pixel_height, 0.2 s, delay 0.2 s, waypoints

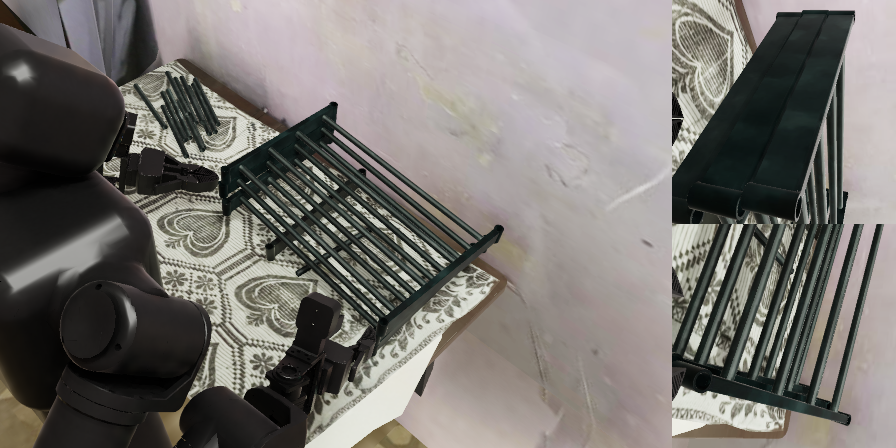R 27 920 609, 40 47 78, 89 -1 -45, 43. L -247 959 985, 96 27 5, 6 -1 -100, 0. Camera 1034, 0 74 67, 100 0 0

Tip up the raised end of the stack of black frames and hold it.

R328319085507496498499 L224187050501533498500
